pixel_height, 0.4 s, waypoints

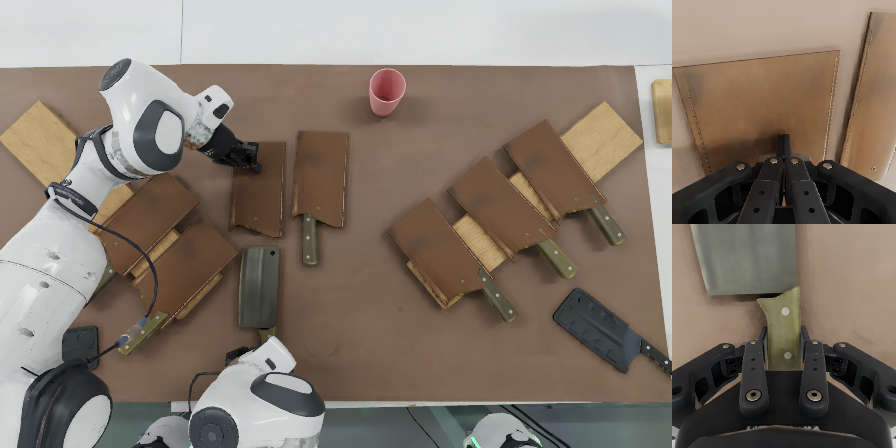R -152 833 -177, 1 99 10, 100 0 -8, 34. L -189 836 233, 46 87 -20, 88 -47 0, 0. Camera 860, 0 99 12, 100 0 0

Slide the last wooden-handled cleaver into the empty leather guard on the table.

R265345025500500500466 L257168016501499500500
